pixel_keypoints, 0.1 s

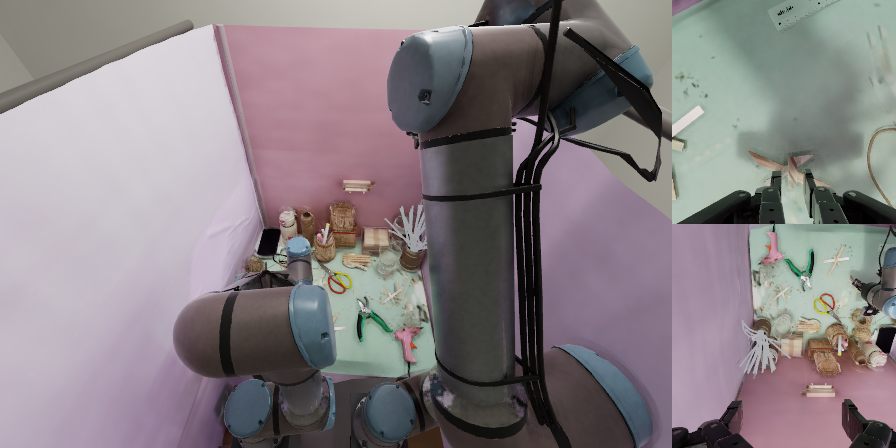R 209 -162 539, 2 30 96, -100 -4 3, 88. L -122 287 1038, -1 70 71, -83 -40 38, 22. Camera 987, 1 -70 -71

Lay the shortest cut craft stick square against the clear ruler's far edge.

L467584504465605504474613504
